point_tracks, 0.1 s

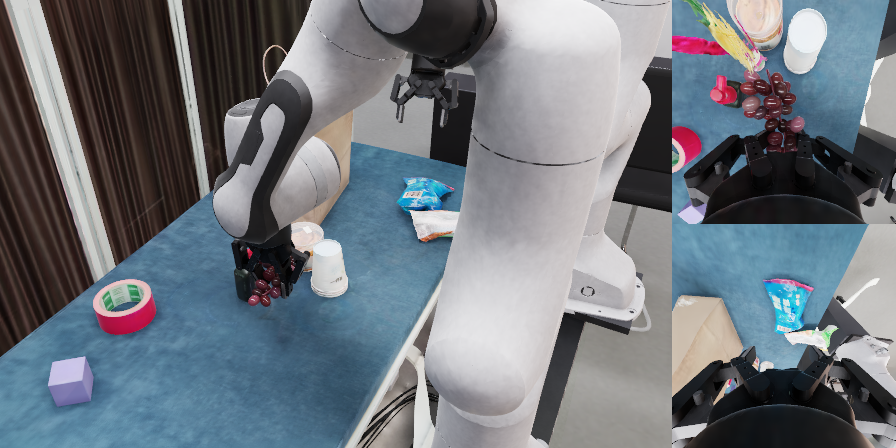R 188 -226 1338, -12 99 12, 95 15 -27, 85. L -103 102 1019, 4 80 60, 92 21 -33, 32. Camera 764, -2 -82 -57
0: (428.6, 67.0, 1.324)
1: (397.9, 119.6, 1.352)
2: (444.7, 124.4, 1.324)
10: (267.6, 228.1, 0.947)
11: (288.7, 288.4, 1.011)
12: (261.4, 280.8, 1.028)

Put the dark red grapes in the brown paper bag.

0: (432.8, 83.3, 1.358)
1: (402.1, 133.9, 1.382)
2: (448.0, 139.3, 1.354)
10: (268.4, 203.7, 0.905)
11: (283.6, 264.6, 0.975)
12: (272.9, 261.7, 0.983)
